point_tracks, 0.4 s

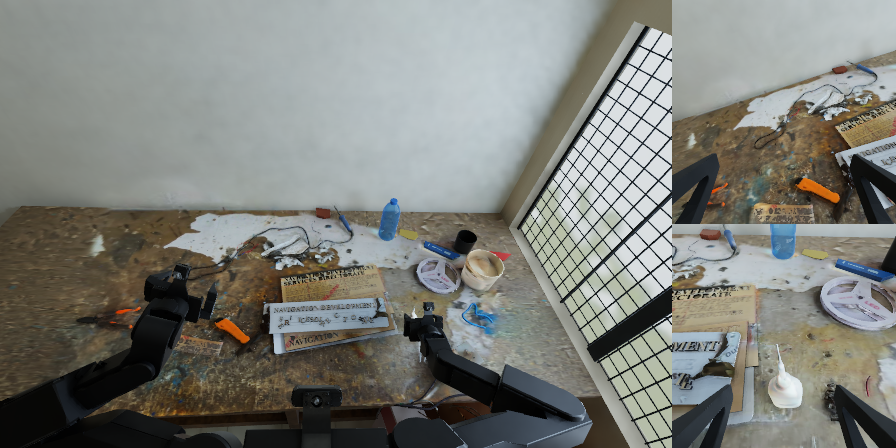R 275 313 1075, -8 -27 96, 100 -2 7, 77. L -341 135 748, -3 -42 91, 94 30 17, 99. Camera 1095, 4 -70 -71
0: (430.0, 338.3, 0.960)
1: (403.2, 316.9, 1.071)
2: (431.3, 315.8, 1.079)
10: (168.5, 315.9, 0.639)
11: (216.5, 288.1, 0.758)
12: (165.2, 274.5, 0.738)

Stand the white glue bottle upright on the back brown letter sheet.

0: (424.1, 340.3, 1.016)
1: (399.5, 320.8, 1.129)
2: (426.2, 319.9, 1.135)
10: (168.6, 315.9, 0.639)
11: (216.6, 288.1, 0.758)
12: (165.3, 274.5, 0.738)
